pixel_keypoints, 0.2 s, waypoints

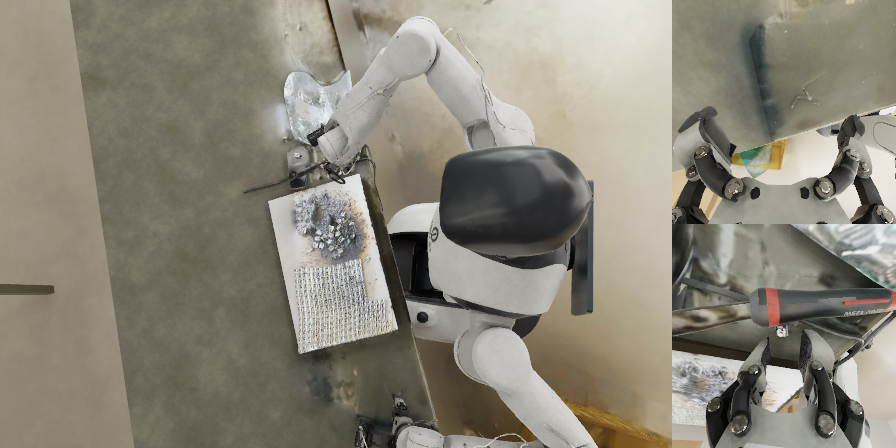R 15 -177 1377, 1 16 99, 84 -54 8, 33. L 155 544 1175, -16 14 98, 16 -97 16, 120. Camera 1356, -1 -16 -99

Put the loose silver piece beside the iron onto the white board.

R505402504499424504510413503 L570815500
